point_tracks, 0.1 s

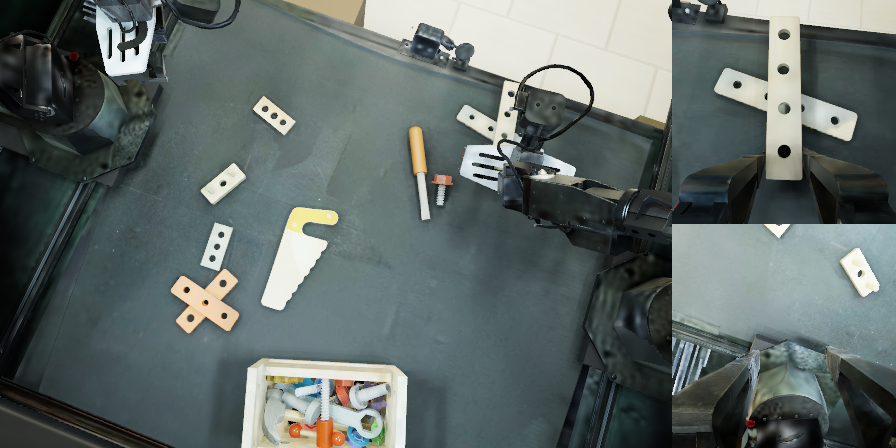R -228 -215 637, 10 19 98, 7 98 -20, 48. L 257 -97 778, 11 -32 94, 98 21 -4, 28. Camera 779, 0 -18 -98
0: (106.9, -2.1, 0.520)
1: (158.6, 33.1, 0.644)
2: (158.5, 81.5, 0.631)
10: (517.2, 180.4, 0.665)
11: (514.6, 165.4, 0.777)
12: (484.1, 159.0, 0.779)

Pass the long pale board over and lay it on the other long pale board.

0: (93.7, 22.5, 0.516)
1: (148.9, 54.3, 0.640)
2: (140.7, 104.6, 0.626)
10: (517.2, 180.4, 0.665)
11: (510.4, 164.5, 0.778)
12: (488.3, 159.9, 0.779)
